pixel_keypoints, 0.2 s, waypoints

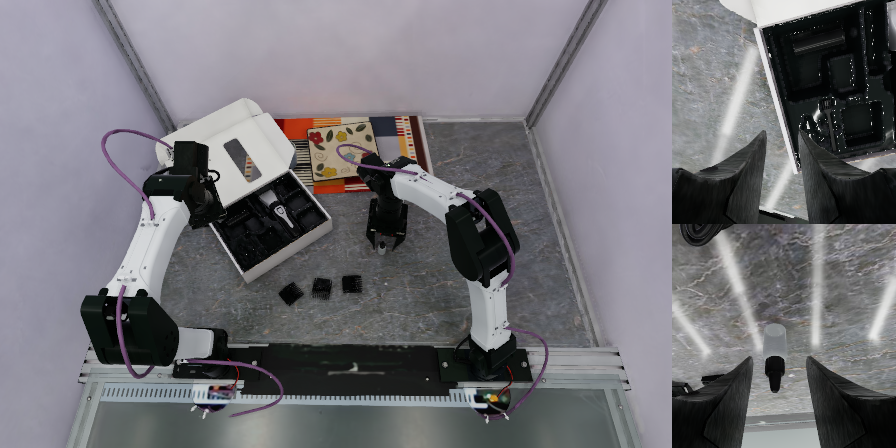R 124 50 1006, 4 50 87, 99 12 -11, 44. L -292 -12 917, -16 4 99, 93 -34 16, 25. Camera 944, -3 -49 -87

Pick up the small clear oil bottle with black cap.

R549493510535527508557530509 L368488500386488500367497500
